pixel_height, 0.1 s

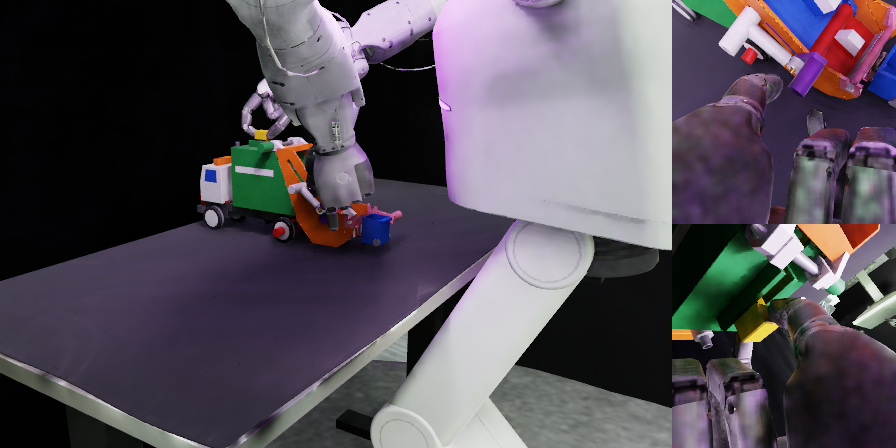R -139 143 1191, -26 86 -44, 85 -1 -53, 24, tips -39 -79 198, -35 -110 197, -18 -75 99, 1 -78 91, 19 -87 80. L -17 238 1012, -9 45 89, 55 77 -33, 34, tips -46 74 198, -43 117 198, -17 75 101, 3 76 93, 21 82 84. Camera 338, 0 26 97, 100 0 0

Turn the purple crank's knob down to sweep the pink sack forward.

R263134195500500500477i500500500 L326204098500500500502t500501500i500500500
